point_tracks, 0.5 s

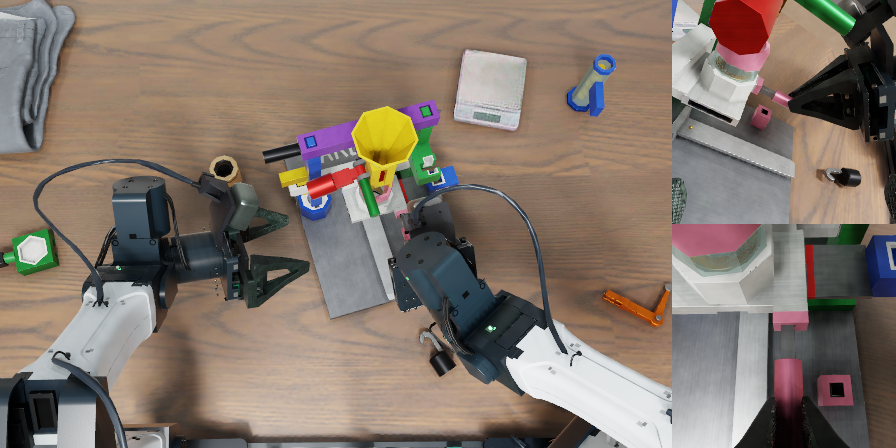R 102 30 862, -20 -41 89, 96 -27 10, 12. L -58 24 811, 94 -13 31, 32 60 -73, 90. Camera 925, 0 -33 -95
0: (445.8, 292.3, 0.756)
1: (402.0, 249.8, 0.861)
2: (425.3, 243.1, 0.864)
10: (191.2, 258.0, 0.774)
11: (301.8, 272.8, 0.771)
12: (277.5, 217.3, 0.851)

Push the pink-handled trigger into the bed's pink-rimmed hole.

0: (445.8, 288.7, 0.756)
1: (405.8, 243.4, 0.861)
2: (420.2, 239.2, 0.862)
10: (191.2, 258.0, 0.774)
11: (301.9, 273.1, 0.770)
12: (277.5, 217.1, 0.851)
